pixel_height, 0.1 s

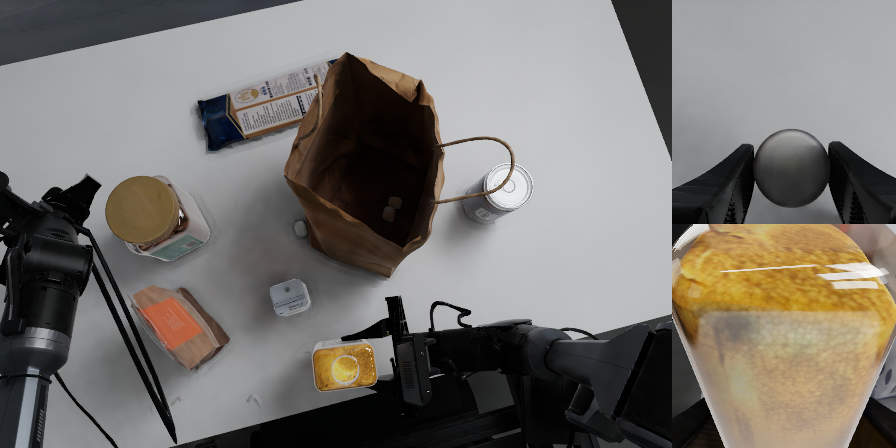R 38 705 -79, -91 39 -11, -12 0 99, 52. L -384 639 119, -50 77 38, 62 2 78, 40. Camera 791, 2 99 17, 100 -2 0

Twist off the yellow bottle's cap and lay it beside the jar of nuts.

R353360093500500504487 L045215120503495497488
